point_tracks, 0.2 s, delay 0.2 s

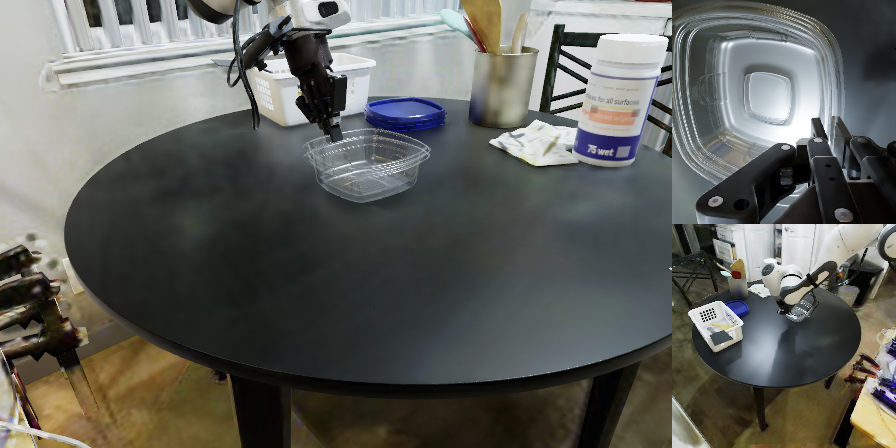R -5 -153 789, 30 95 10, -54 8 84, 12. Camera 314, -3 -88 -48
0: (311.8, 66.1, 0.777)
1: (338.3, 132.6, 0.776)
2: (328.2, 137.1, 0.803)

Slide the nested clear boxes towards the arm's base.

0: (310.9, 63.6, 0.778)
1: (343.8, 126.9, 0.760)
2: (321.2, 137.5, 0.820)
